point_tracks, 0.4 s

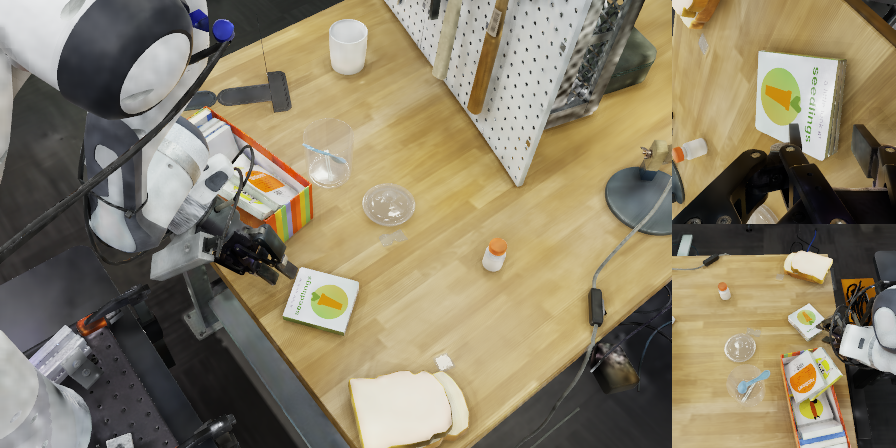R -88 78 1048, 68 58 45, -67 26 69, 42. Camera 944, 0 -58 -81
0: (221.8, 229.8, 0.995)
1: (292.2, 269.6, 1.027)
2: (268.0, 277.7, 1.070)

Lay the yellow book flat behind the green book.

0: (170.6, 193.5, 0.977)
1: (249.5, 225.6, 1.000)
2: (228.0, 246.4, 1.037)
